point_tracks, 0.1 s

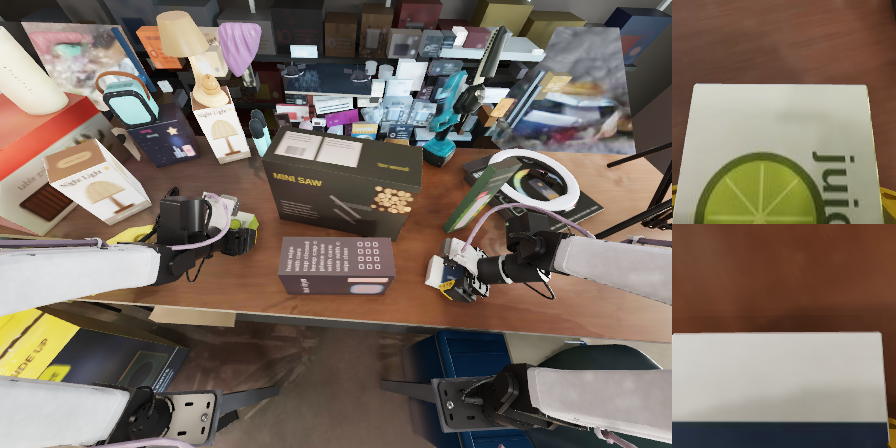R 268 124 572, -54 26 80, 38 -77 51, 60. L -259 17 614, 16 -18 97, 97 21 -12, 67. Camera 562, 2 -55 -84
0: (499.7, 269.6, 0.476)
1: (443.2, 289.7, 0.551)
2: (447.9, 260.6, 0.592)
10: (205.2, 242.4, 0.497)
11: (252.6, 234.1, 0.608)
12: (222.3, 227.0, 0.619)

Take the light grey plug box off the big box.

0: (499.6, 269.5, 0.476)
1: (443.3, 289.2, 0.552)
2: (447.8, 261.0, 0.592)
10: (205.4, 248.2, 0.502)
11: (252.0, 240.5, 0.613)
12: (222.8, 233.3, 0.624)
